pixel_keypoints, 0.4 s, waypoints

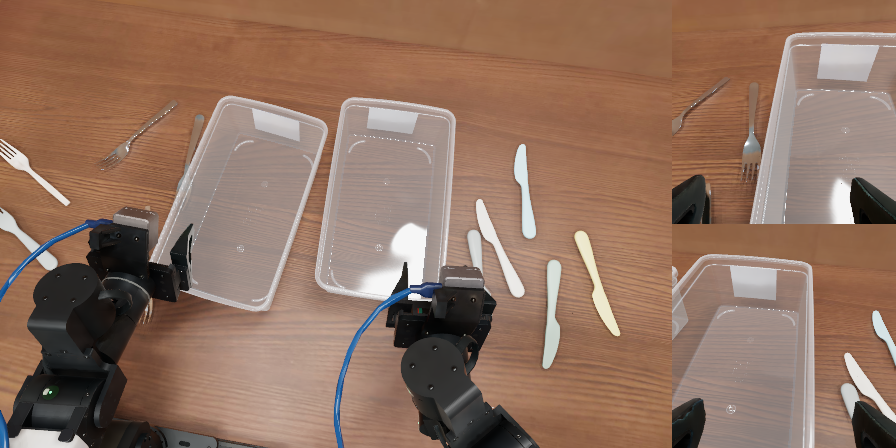R 126 64 601, 7 -75 66, 100 5 -5, 73. L -232 5 632, 16 -72 68, 98 21 -1, 72. Camera 754, 0 -31 -95

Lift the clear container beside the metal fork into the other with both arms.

R473561505469474541521493539 L285484489361437522313416529
